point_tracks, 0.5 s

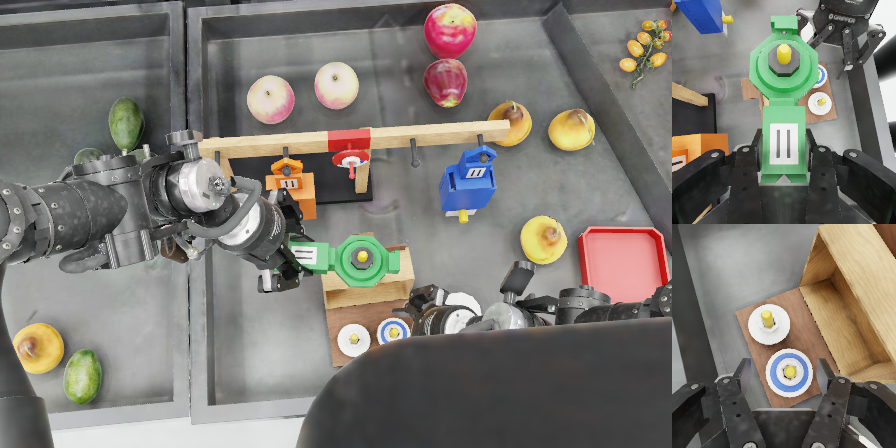R 89 171 990, -48 16 86, 26 -91 32, 66. L -43 45 872, 43 31 85, -3 95 -32, 39. Camera 1053, 0 -33 -94
0: (442.0, 333.4, 0.887)
1: (386.8, 361.6, 0.976)
2: (399.9, 307.9, 1.004)
10: (257.3, 230.7, 0.770)
11: (303.0, 278.1, 0.863)
12: (305.1, 236.3, 0.882)

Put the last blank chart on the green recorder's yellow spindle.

0: (402.3, 336.3, 0.878)
1: (350.2, 364.2, 0.968)
2: (364.5, 309.6, 0.995)
10: (257.4, 230.7, 0.770)
11: (303.9, 264.2, 0.869)
12: (304.6, 250.0, 0.875)
